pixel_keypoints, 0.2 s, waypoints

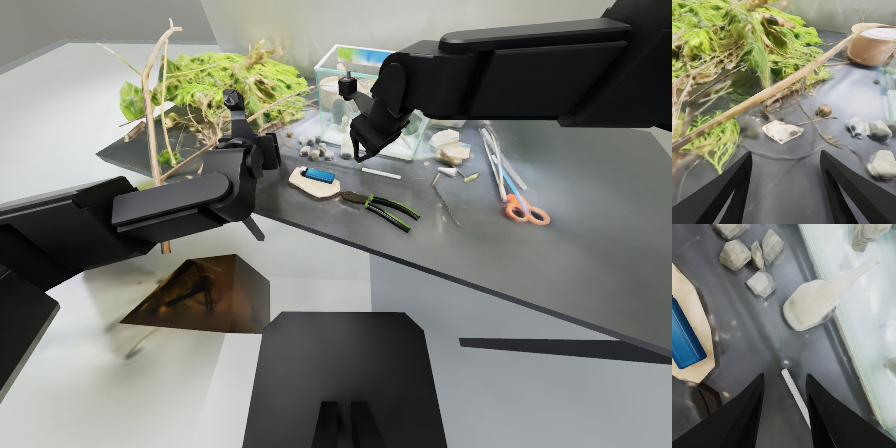R 63 -156 417, -22 30 93, 71 -61 36, 35. L -178 -190 450, -6 -57 82, 100 -6 3, 59. Base. Camera 326, 0 -51 -86

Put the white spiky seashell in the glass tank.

R551342574518413554535395557 L417393606448373580414375579
